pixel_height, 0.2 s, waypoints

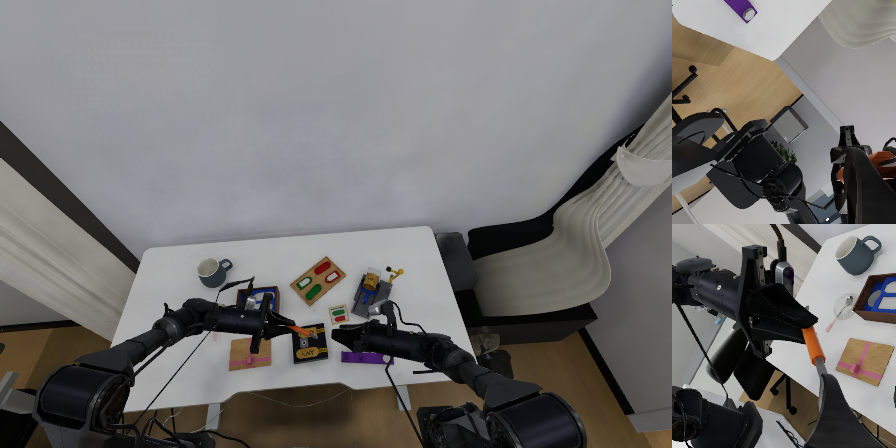R -6 733 249, -92 29 28, 40 76 51, 34. L -132 757 273, 89 45 6, 27 -63 73, 12. Camera 1058, -2 79 62, 100 2 0

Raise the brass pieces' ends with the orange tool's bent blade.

R326337321500494503500 L290326301499500500488
